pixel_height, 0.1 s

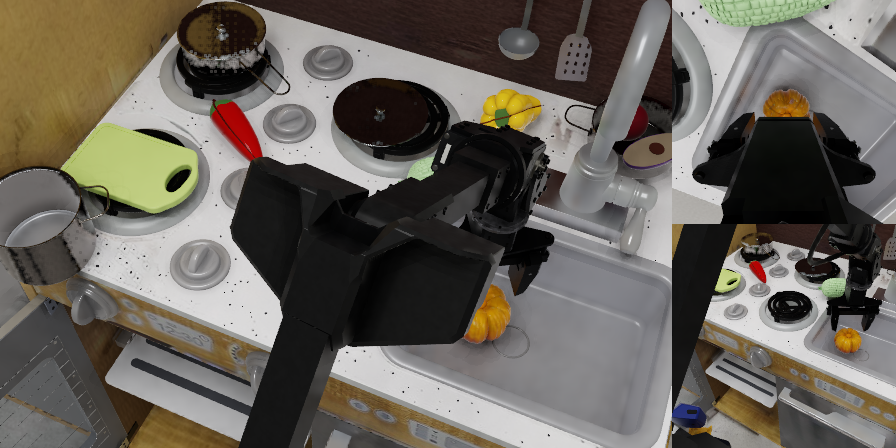R 125 599 393, 0 100 1, 99 0 11, 56. Camera 672, 0 80 60, 100 0 0

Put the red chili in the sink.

R478269082500499500501
